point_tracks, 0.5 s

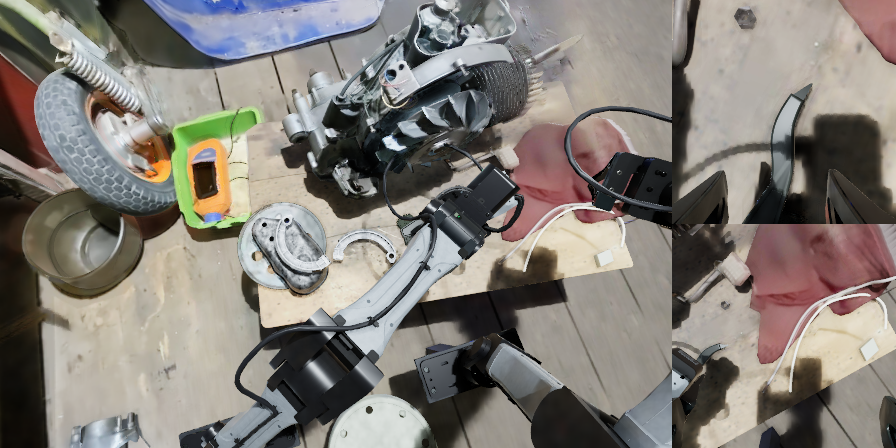R 392 -40 477, 15 -17 97, 95 31 -9, 98. L 243 -18 711, 36 -11 93, 54 83 -11, 50. Camera 750, 0 -27 -96
0: (714.0, 204.2, 0.360)
1: (589.6, 180.2, 0.482)
2: (681.6, 207.6, 0.472)
10: (457.1, 221.2, 0.600)
11: (470.6, 229.5, 0.708)
12: (449.9, 199.9, 0.715)

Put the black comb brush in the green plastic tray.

0: (714.0, 204.2, 0.360)
1: (589.6, 180.1, 0.483)
2: (681.6, 207.4, 0.472)
10: (454.5, 222.2, 0.635)
11: (466.6, 231.3, 0.743)
12: (446.8, 202.8, 0.751)
